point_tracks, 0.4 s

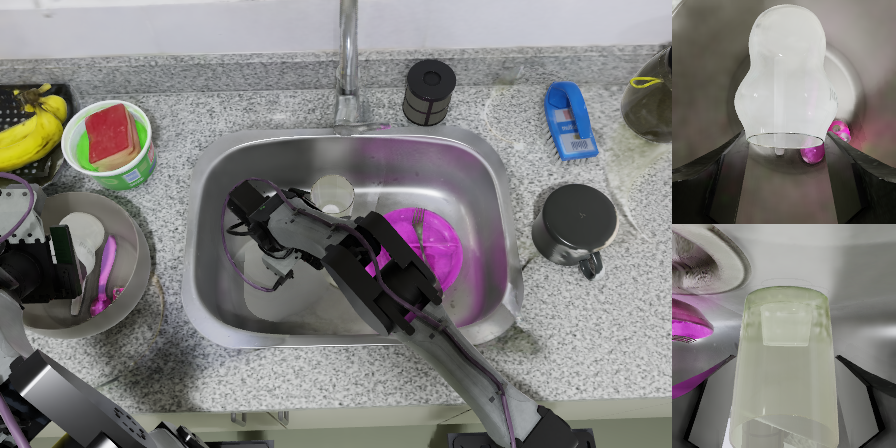R -14 -25 1070, 37 -7 93, -79 -55 27, 77. L -408 67 810, -1 -30 95, 100 -2 1, 61. Camera 1024, 0 -41 -91
0: (302.3, 214.5, 0.959)
1: (348.8, 224.6, 1.057)
2: (309.4, 197.5, 1.083)
10: (13.6, 305.4, 0.696)
11: (85.9, 268.8, 0.811)
12: (30.4, 270.0, 0.810)

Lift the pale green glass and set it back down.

0: (302.1, 213.4, 0.957)
1: (340.2, 217.7, 1.060)
2: (317.3, 201.9, 1.075)
10: (14.1, 305.9, 0.696)
11: (91.5, 269.7, 0.811)
12: (25.7, 271.1, 0.810)
